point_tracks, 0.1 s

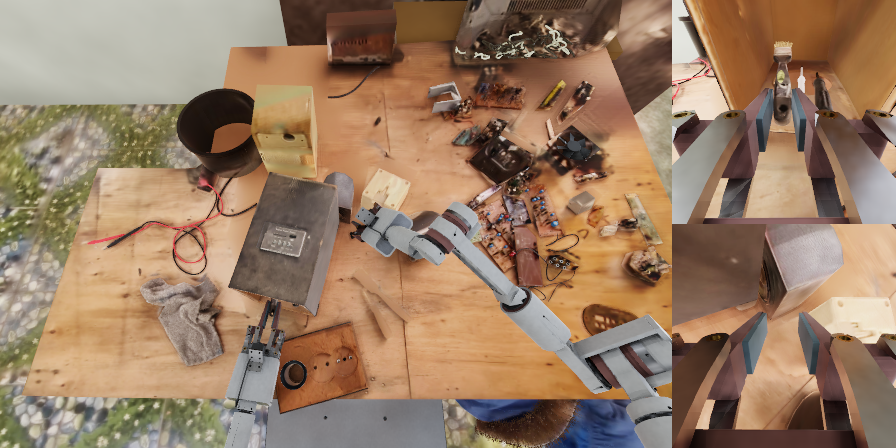R 62 -13 768, -25 -18 95, 60 -80 1, 29. L -145 195 713, 13 -78 62, 99 12 -4, 17. Camera 814, -2 -37 -93
0: (379.6, 227.7, 0.653)
1: (355.0, 226.6, 0.767)
2: (366.9, 210.6, 0.768)
10: (258.3, 363.8, 0.639)
11: (280.8, 309.9, 0.712)
12: (265.1, 307.7, 0.713)

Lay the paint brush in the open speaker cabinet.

0: (379.6, 227.6, 0.653)
1: (355.0, 226.6, 0.767)
2: (366.9, 210.6, 0.768)
10: (257.0, 353.0, 0.650)
11: (278.2, 302.0, 0.727)
12: (270.0, 300.5, 0.729)
